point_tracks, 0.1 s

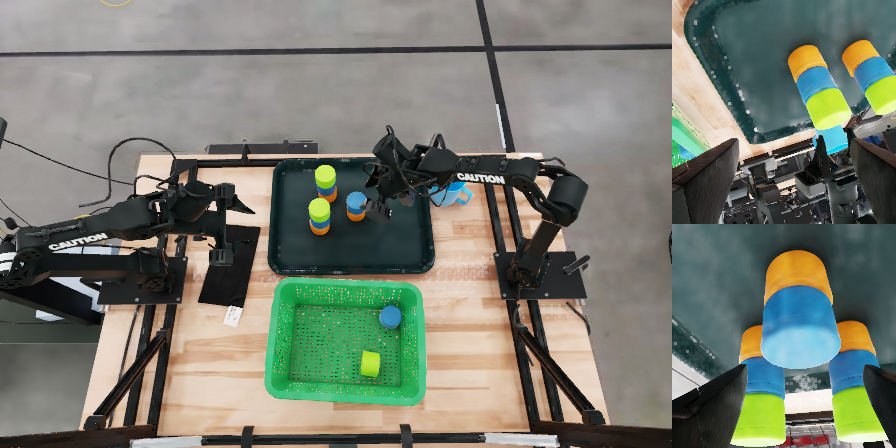R 76 -72 1040, -55 24 80, -24 87 -42, 62. L -197 7 927, 70 8 71, 0 -99 11, 61. Camera 1036, -1 -42 -91
0: (396.5, 181.1, 0.944)
1: (368.6, 183.0, 1.058)
2: (362.1, 209.6, 1.023)
10: (202.0, 222.7, 0.841)
11: (251.0, 209.7, 0.931)
12: (250.2, 244.6, 0.922)

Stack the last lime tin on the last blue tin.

0: (396.0, 181.4, 0.946)
1: (368.2, 183.2, 1.060)
2: (361.7, 210.0, 1.025)
10: (202.0, 222.7, 0.842)
11: (251.0, 209.4, 0.932)
12: (250.2, 244.8, 0.922)
